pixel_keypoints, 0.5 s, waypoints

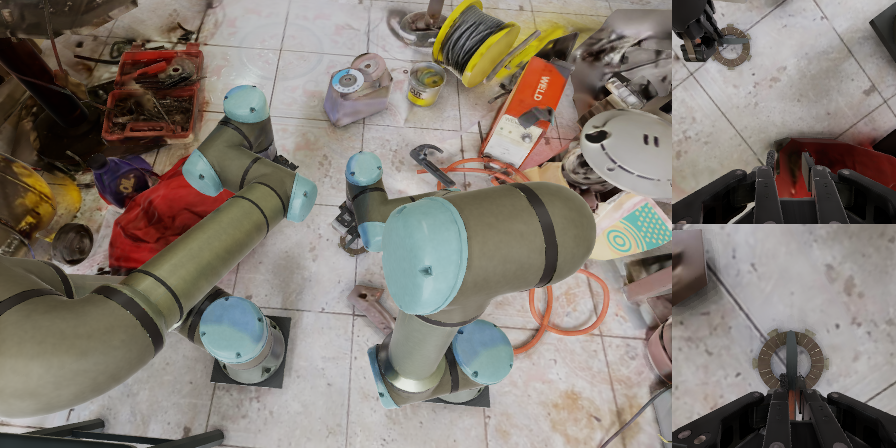R 64 19 1114, 1 42 91, -75 -60 29, 11. L -162 -69 991, -2 45 89, -67 66 -35, 30. Camera 1042, 2 -45 -89

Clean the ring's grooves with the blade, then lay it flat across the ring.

R521492514523524514517516511 L426414500424468499441446501
